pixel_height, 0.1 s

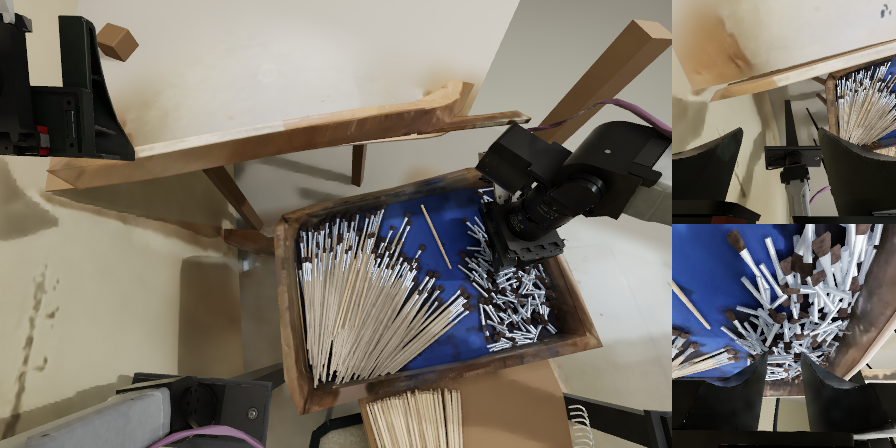R 269 530 123, 2 100 -3, 98 -2 19, 38. L -257 258 180, 4 88 48, 100 0 -8, 87. Camera 577, -3 94 34, 100 3 0

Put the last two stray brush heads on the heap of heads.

R507259055502499502493 L079144320500500500500
